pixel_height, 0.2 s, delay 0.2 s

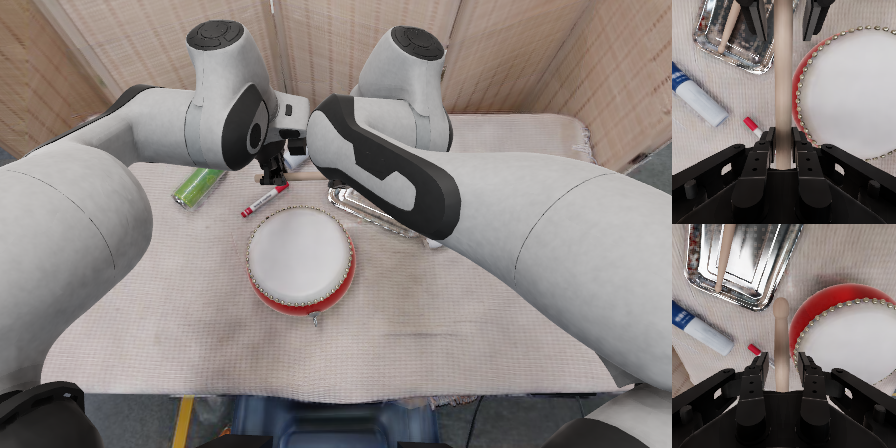R -8 642 377, -31 95 1, -3 0 -100, 32. L -118 651 381, 9 100 -1, -3 0 -100, 16. Camera 868, -1 92 39, 100 1 0

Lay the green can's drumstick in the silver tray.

R335174222500500499468 L280174217500500500484
